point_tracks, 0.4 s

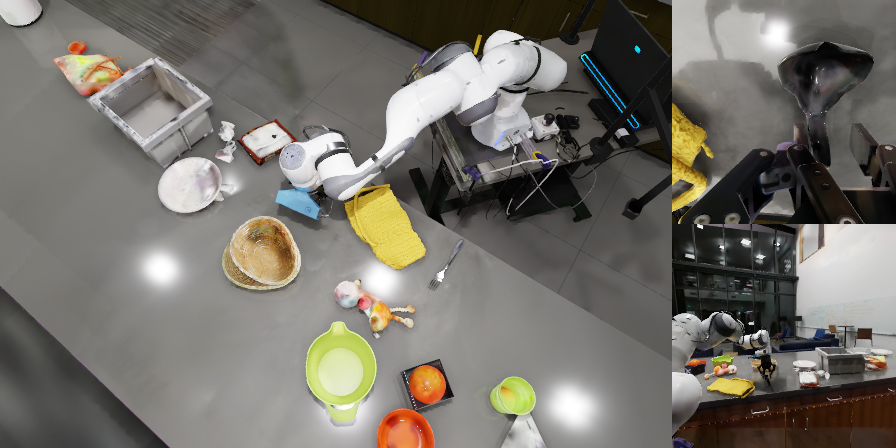R -58 -99 1404, 15 20 97, -89 -40 22, 38. Camera 1235, -2 -45 -89
0: (310.6, 182.9, 1.288)
1: (325.9, 197.2, 1.398)
2: (310.3, 190.3, 1.410)

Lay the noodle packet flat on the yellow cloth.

0: (306.1, 163.3, 1.230)
1: (323.0, 177.9, 1.343)
2: (301.7, 172.6, 1.352)
